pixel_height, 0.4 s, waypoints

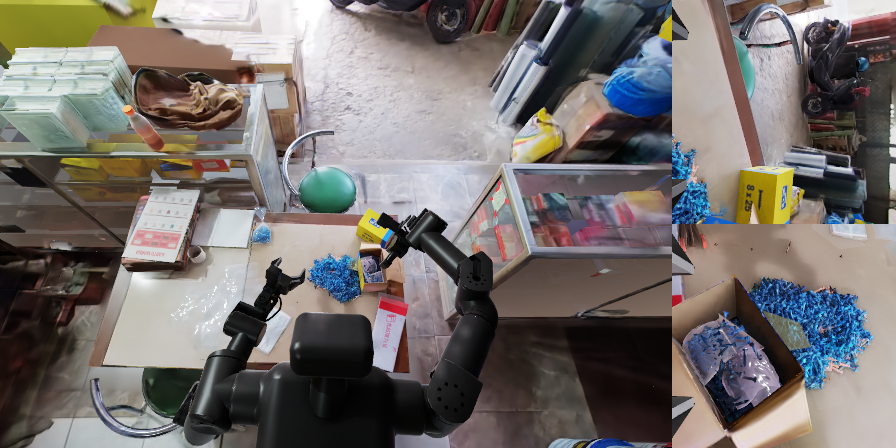R 207 1196 503, -44 88 -19, 39 38 84, 85. L -142 1192 480, 40 32 86, 90 1 -43, 94. Camera 1361, 1 88 48, 100 -2 0

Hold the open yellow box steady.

R388257171498532512506 L308265188493531511483
